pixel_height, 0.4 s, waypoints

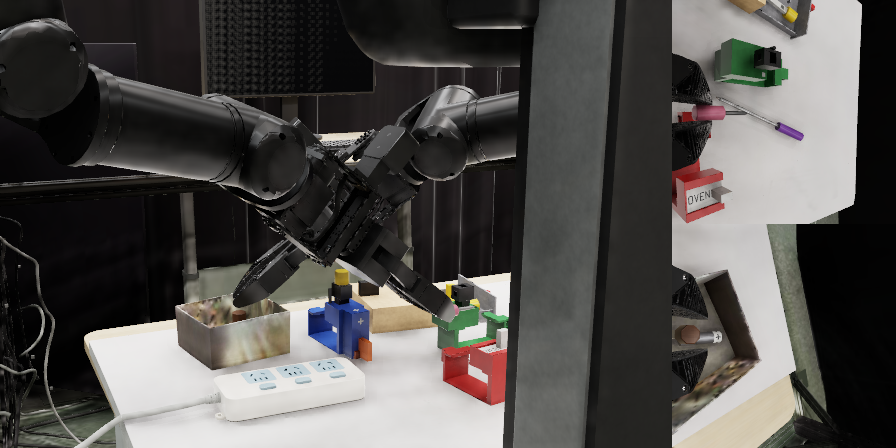R -123 325 1041, -76 65 -9, -12 -1 99, 25. L 128 320 961, 68 64 36, 47 0 -88, 12. Camera 400, 0 21 98, 100 0 0

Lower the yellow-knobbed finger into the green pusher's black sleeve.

R324245135503497486501 L442312080500500500488
